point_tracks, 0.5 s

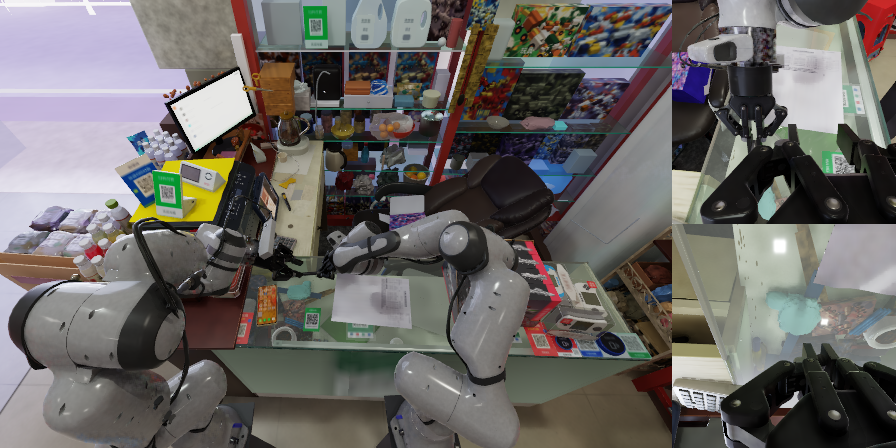R -64 205 1211, -56 57 60, 2 74 -67, 14. L -126 154 1013, 80 36 48, 6 74 -67, 45. Camera 1044, -1 -66 -75
0: (336.8, 259.3, 1.139)
1: (320.4, 270.2, 1.223)
2: (320.3, 277.3, 1.199)
10: (267.6, 258.0, 0.956)
11: (299.1, 276.8, 0.992)
12: (299.6, 260.9, 1.035)

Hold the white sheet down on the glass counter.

0: (336.5, 259.9, 1.143)
1: (320.0, 272.0, 1.222)
2: (320.0, 276.2, 1.209)
10: (268.0, 257.7, 0.957)
11: (299.5, 276.5, 0.992)
12: (299.9, 260.6, 1.036)
